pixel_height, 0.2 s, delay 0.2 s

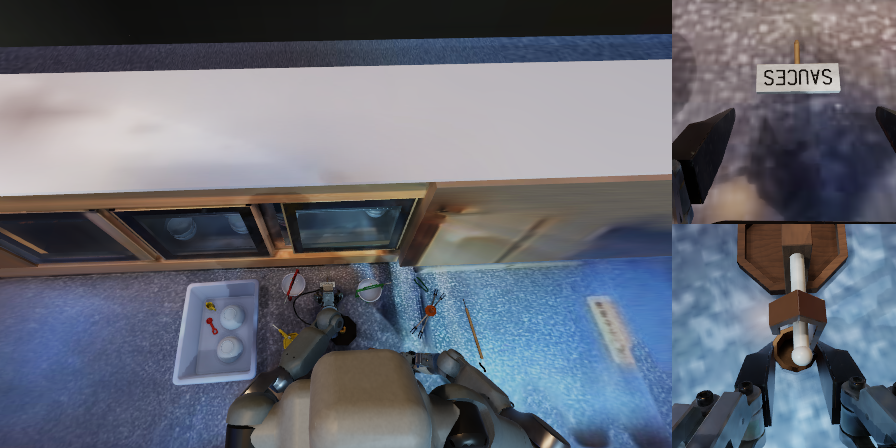R 260 1481 162, -54 83 11, 20 1 98, 25. L -27 1450 469, -4 76 64, 100 0 7, 85. Camera 1508, 1 87 50, 100 -1 0

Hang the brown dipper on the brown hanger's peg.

R394362027500500500513 L328291058500500500501
